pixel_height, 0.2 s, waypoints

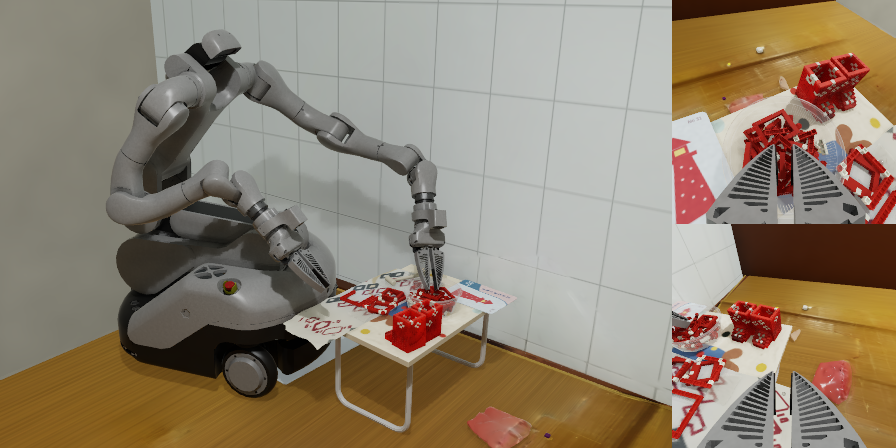R -36 728 1538, 66 67 -35, -47 0 -88, 20. L 272 802 1690, 4 80 -60, -95 -14 -26, 19. Camera 868, 0 34 94, 100 0 0

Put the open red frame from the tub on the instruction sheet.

R322284140500500500501 L432287061500500500499
